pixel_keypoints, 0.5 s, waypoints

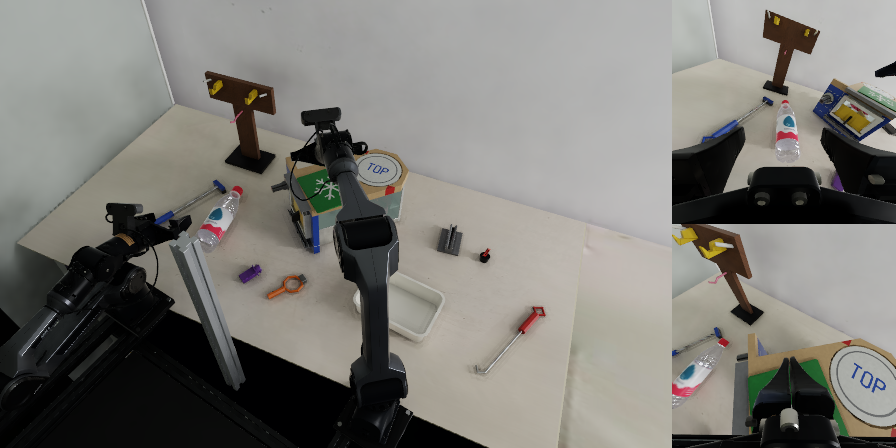R -32 -171 1162, -14 -7 99, 98 -14 13, 0. L -397 -12 1129, 37 -41 83, 92 5 -39, 100. Camera 993, 0 -66 -75

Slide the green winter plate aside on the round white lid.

R490381515481390514489388513
